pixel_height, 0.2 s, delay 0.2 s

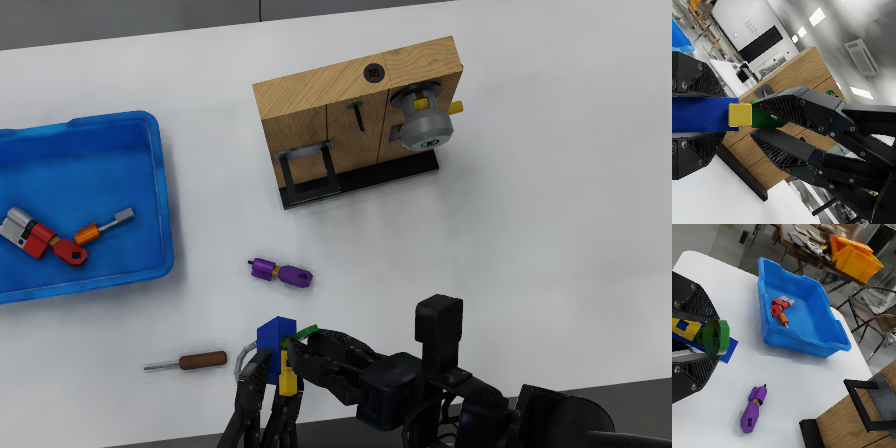R -36 1005 75, -74 55 40, 67 65 35, 29. L -74 1044 59, 18 -3 98, 81 57 -13, 28. Camera 1178, 0 98 22, 100 0 0

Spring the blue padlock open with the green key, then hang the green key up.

R308343170521472508471 L276362133500500500472
